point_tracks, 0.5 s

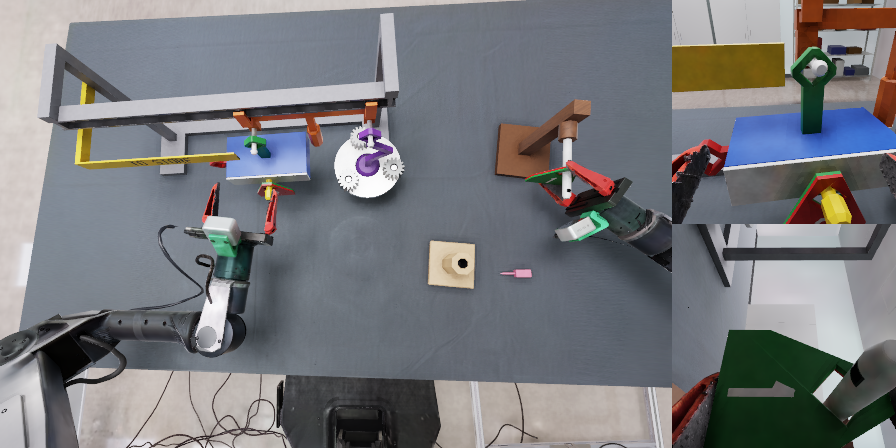R 399 -90 560, -78 -60 14, -8 -14 -99, 80. L -156 -50 544, 12 -97 19, 99 11 -5, 94. Camera 717, -7 -15 -99
0: (622.0, 213.9, 0.543)
1: (544.1, 181.2, 0.609)
2: (579.5, 164.5, 0.511)
10: (233.1, 264.4, 0.521)
11: (278.2, 198.6, 0.542)
12: (213.4, 191.6, 0.547)

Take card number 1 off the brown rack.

0: (625.4, 222.3, 0.539)
1: (549.1, 187.5, 0.599)
2: (579.1, 174.2, 0.516)
10: (233.1, 264.4, 0.521)
11: (278.3, 198.6, 0.542)
12: (213.2, 191.6, 0.547)
